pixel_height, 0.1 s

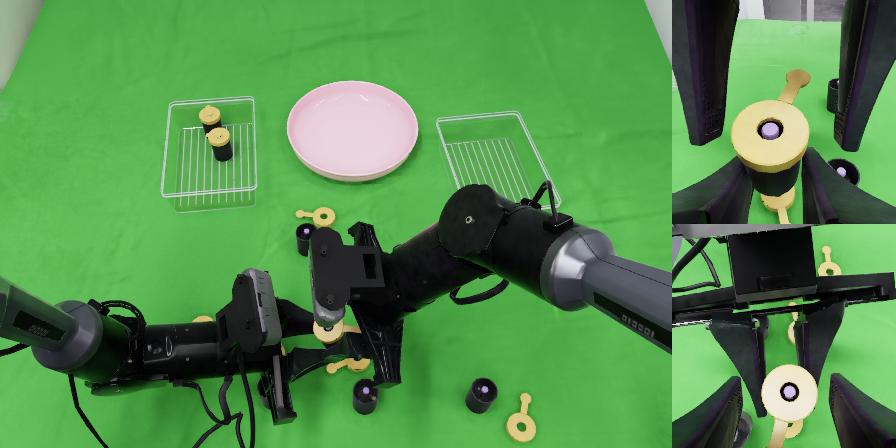R -7 557 261, -59 81 0, -12 -9 99, 52. L -4 594 265, 92 32 24, 23 7 -97, 27. Camera 688, 0 82 57, 100 0 0

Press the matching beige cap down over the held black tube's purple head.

R355327130500500499499 L331339090499499503486
